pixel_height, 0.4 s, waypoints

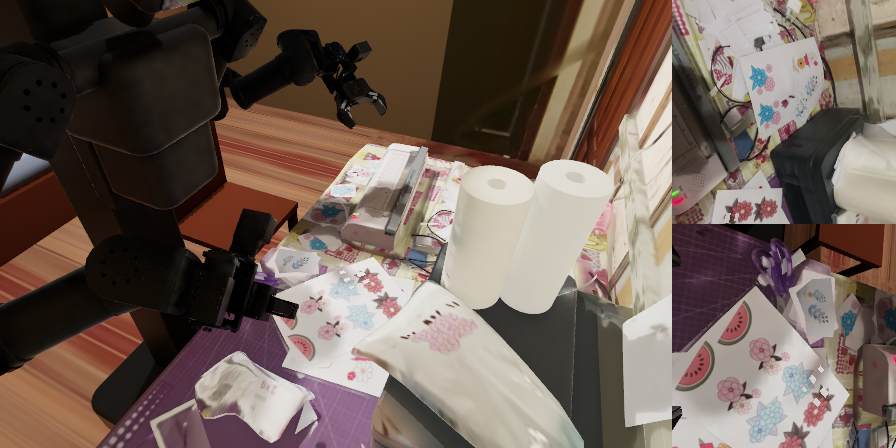R -127 581 464, 16 83 53, 95 1 -31, 92. L 93 499 994, 54 59 -60, -75 1 -66, 107. Camera 754, 0 65 76, 100 1 0

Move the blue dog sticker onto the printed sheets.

R280281148485435499499
